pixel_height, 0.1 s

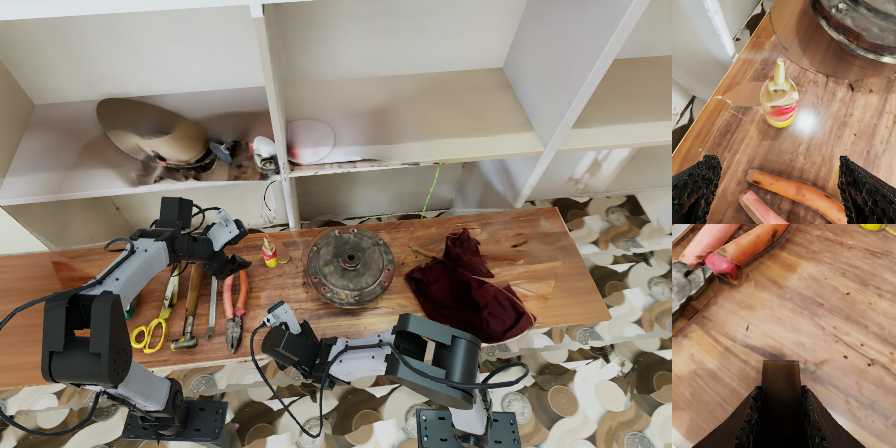R -134 945 325, -45 68 58, 80 1 61, 25. L -233 857 487, 61 73 33, 50 -3 -87, 73. Camera 963, 0 83 55, 100 1 0

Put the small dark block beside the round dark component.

R281334018501498500475 L241250111503500499501
